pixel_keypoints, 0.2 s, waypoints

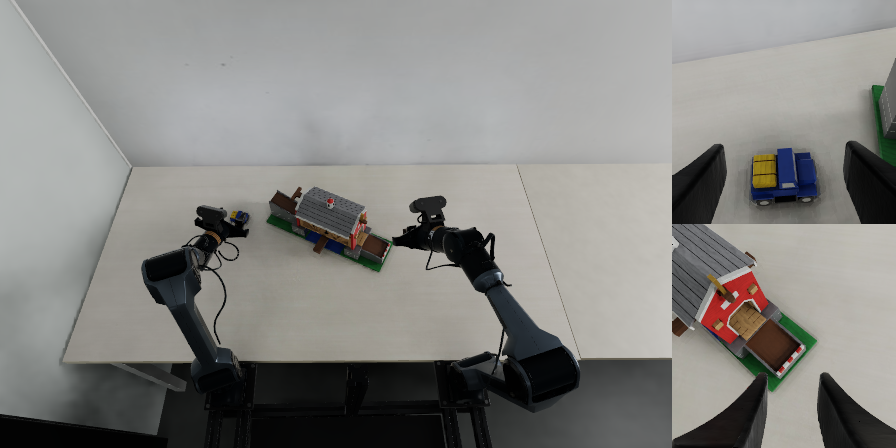R 194 21 959, -26 -10 96, 96 -14 24, 30. L -328 -30 1189, 21 -56 80, 97 23 -9, 69. Camera 1070, -1 -53 -85

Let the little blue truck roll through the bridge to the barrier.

R600522501566514500586510502 L380521513412492510383483512
